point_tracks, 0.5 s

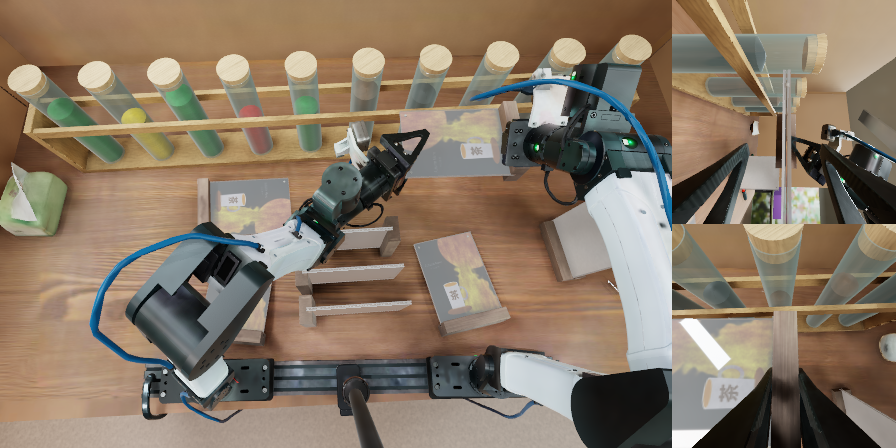R 300 -144 622, -1 -32 95, 100 -2 1, 23. L 138 -131 638, 77 -60 20, 1 -31 -95, 72. Camera 786, 0 -31 -95
0: (555.8, 146.6, 0.508)
1: (501.8, 138.3, 0.621)
2: (527.5, 137.7, 0.622)
10: (363.2, 188.8, 0.613)
11: (422.1, 133.6, 0.594)
12: (410.6, 160.8, 0.681)

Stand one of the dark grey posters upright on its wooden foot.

0: (555.8, 146.7, 0.508)
1: (508.7, 138.2, 0.622)
2: (520.6, 137.9, 0.622)
10: (367.0, 184.8, 0.616)
11: (420.7, 139.1, 0.626)
12: (417.2, 147.7, 0.653)
